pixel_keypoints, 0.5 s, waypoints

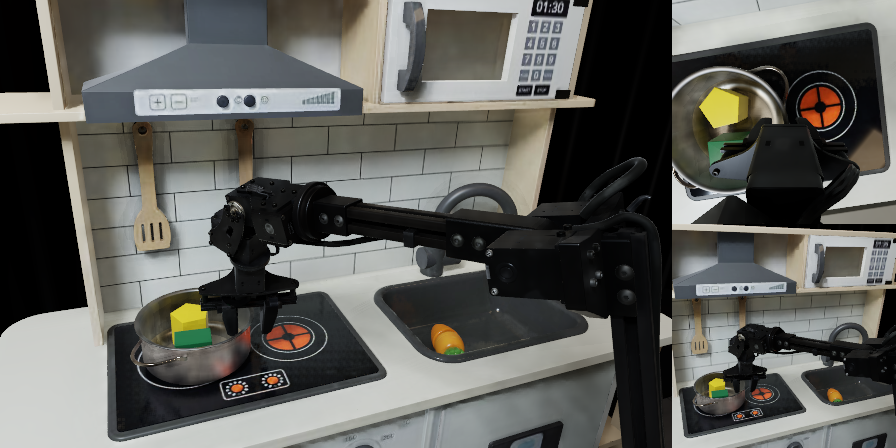R -93 104 563, -11 77 63, 97 -5 22, 24. Camera 356, 4 -93 -37

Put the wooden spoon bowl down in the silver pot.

R412501481388632482434627485
